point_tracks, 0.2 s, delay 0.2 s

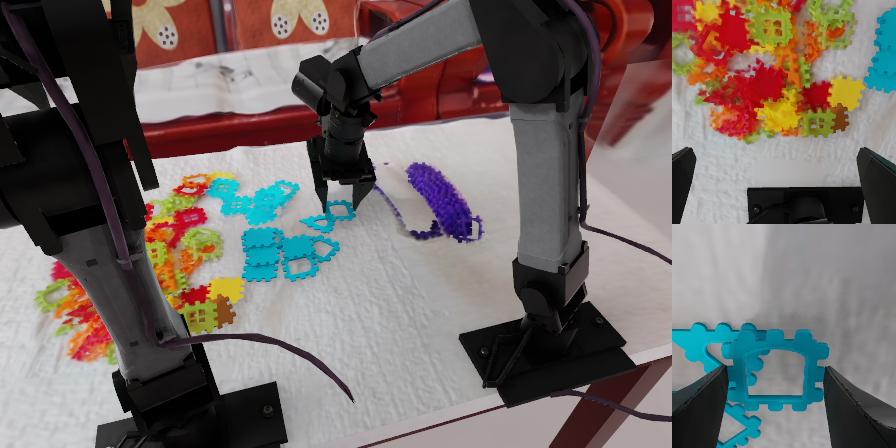R 5 -38 802, -12 55 83, 98 -8 20, 51. L -282 -145 520, -11 38 92, 96 -18 19, 87. Camera 529, 0 -76 -65
0: (348.6, 156.6, 0.703)
1: (318.7, 203.8, 0.795)
2: (358.5, 200.9, 0.809)
10: (36.6, 11.3, 0.410)
11: (137.6, 90.7, 0.531)
12: (37.2, 102.7, 0.510)

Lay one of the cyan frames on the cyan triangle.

0: (346.4, 126.9, 0.742)
1: (330.8, 175.7, 0.837)
2: (346.7, 173.9, 0.844)
10: (36.5, 11.2, 0.410)
11: (137.6, 90.6, 0.530)
12: (37.2, 102.6, 0.510)
